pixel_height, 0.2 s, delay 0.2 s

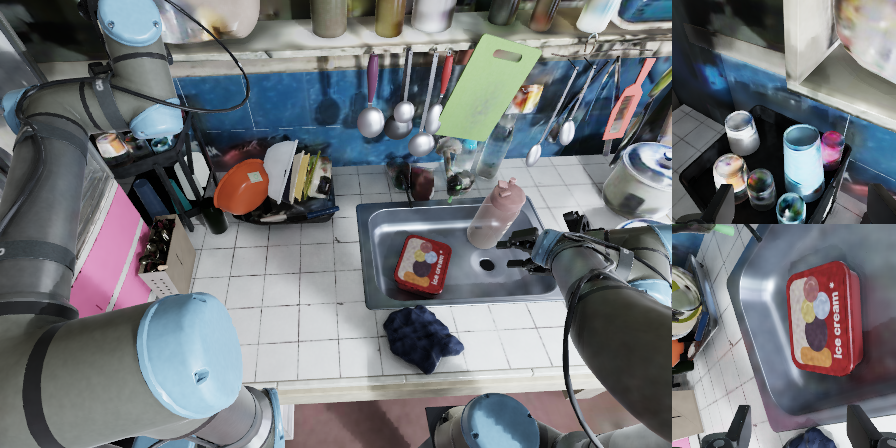R 410 753 505, -67 64 37, 56 77 -31, 65. L -436 367 716, -50 58 65, 81 3 59, 88. Camera 934, -2 77 63, 100 2 0

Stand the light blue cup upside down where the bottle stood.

R505255181500500500499 L148095487514493508500
